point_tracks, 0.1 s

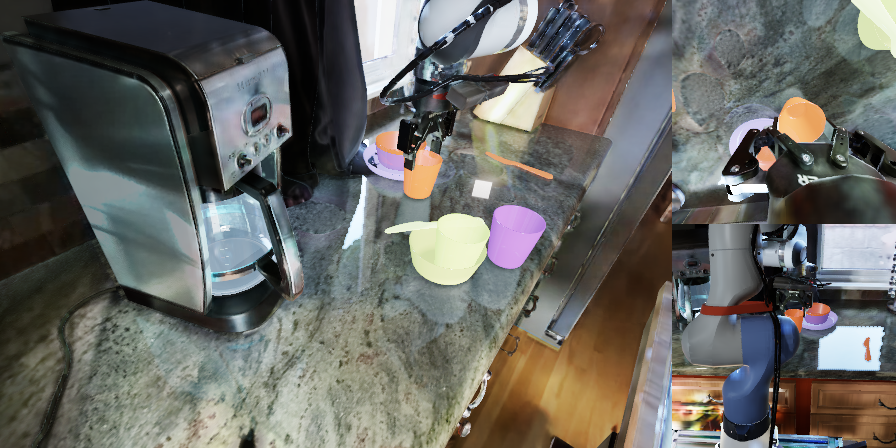R 176 -128 754, -1 80 60, -76 38 -53, 77. Camera 422, 1 -80 -60
0: (431.8, 103.1, 0.682)
1: (436.5, 154.9, 0.779)
2: (406.4, 168.8, 0.728)

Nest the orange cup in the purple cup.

0: (430.7, 104.2, 0.683)
1: (429.7, 158.7, 0.769)
2: (412.0, 166.7, 0.739)
